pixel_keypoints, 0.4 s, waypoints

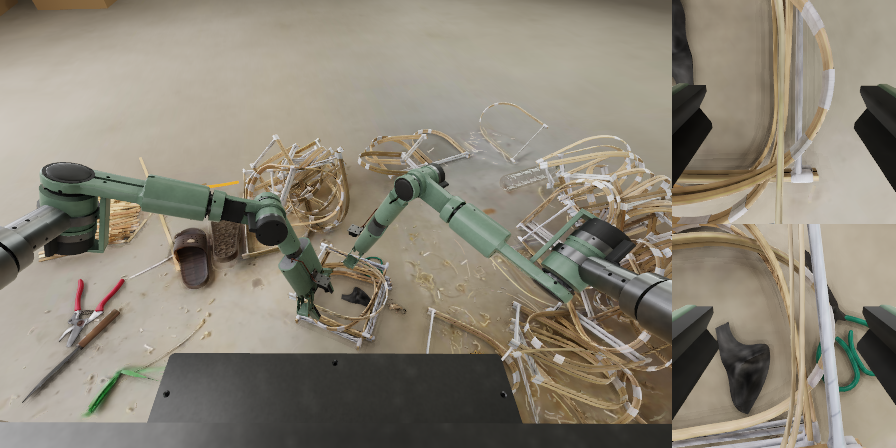R 53 91 936, -28 50 82, 52 -64 57, 67. L -34 207 834, 31 73 61, -41 68 -61, 67. Base. Camera 899, 0 -66 -75

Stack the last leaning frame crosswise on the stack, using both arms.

R549501449528545470546510461 L467537431483609429491562448 B500500500
